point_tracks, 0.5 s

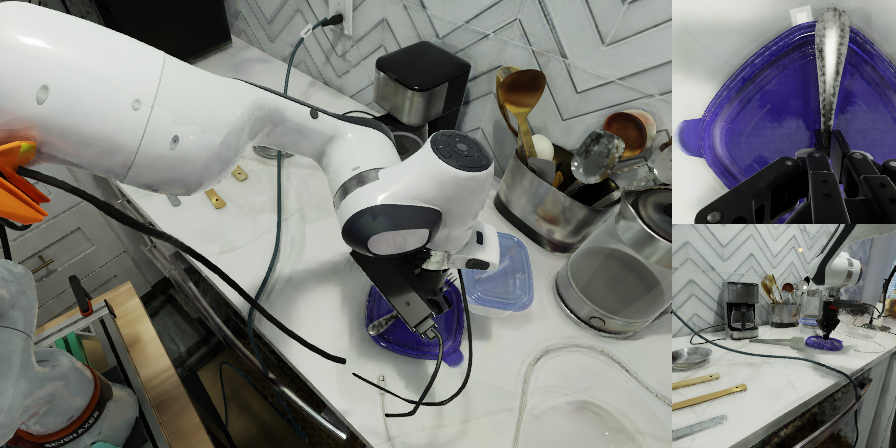R 131 137 684, 0 63 78, -55 -65 53, 7. Camera 654, 0 -64 -77
0: (422.9, 265.2, 0.591)
1: (416.5, 309.3, 0.677)
2: (406.3, 297.5, 0.691)

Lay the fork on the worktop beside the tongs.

0: (415.6, 259.6, 0.560)
1: (408.0, 305.5, 0.647)
2: (400.2, 296.5, 0.657)
